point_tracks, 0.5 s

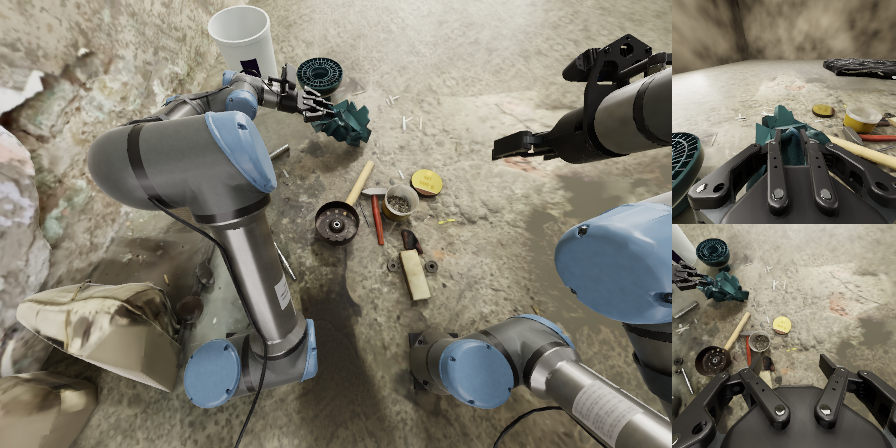R 340 -128 455, 3 -6 100, 100 1 -3, 88. L -21 -380 814, 93 6 36, 9 92 -39, 31. Camera 769, 0 -40 -92
0: (581.3, 136.2, 0.336)
1: (489.2, 155.2, 0.457)
2: (548.3, 155.2, 0.454)
10: (293.8, 101.2, 0.772)
11: (330.3, 115.5, 0.805)
12: (329.0, 104.2, 0.824)

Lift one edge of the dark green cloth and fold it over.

10: (303.5, 98.4, 0.772)
11: (337.2, 113.1, 0.823)
12: (336.7, 108.7, 0.831)
